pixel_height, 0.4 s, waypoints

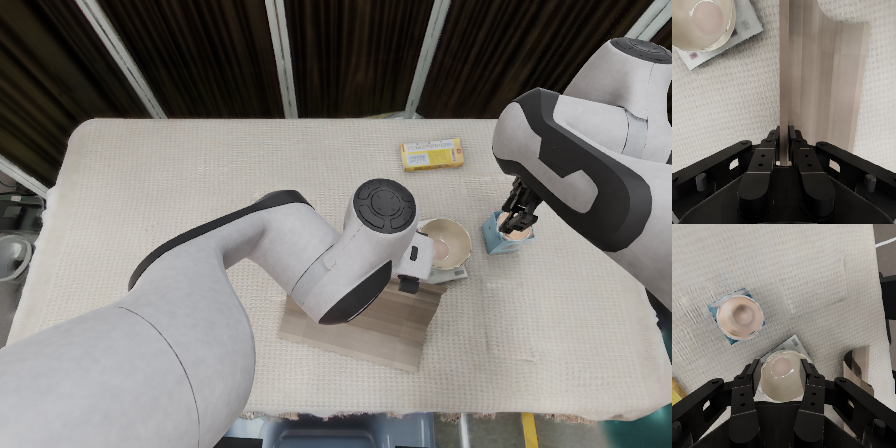R 311 649 260, -8 97 -21, -34 -23 -91, 42. L 47 701 166, -1 100 1, -24 1 -97, 6. Camera 842, -1 94 35, 100 1 0

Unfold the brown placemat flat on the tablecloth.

R509216194500500500501 L362266244499469499494
